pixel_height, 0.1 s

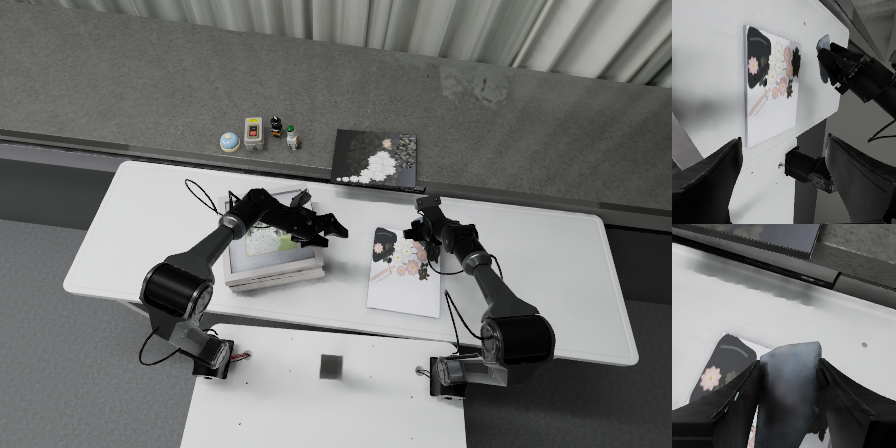R 258 874 459, -9 79 61, 98 -5 20, 39. L 14 810 386, 79 62 -3, 62 -79 -3, 69. Camera 1001, 2 89 46, 100 -2 0

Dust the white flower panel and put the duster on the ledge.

R429211137499507501461 L334237191500500500501
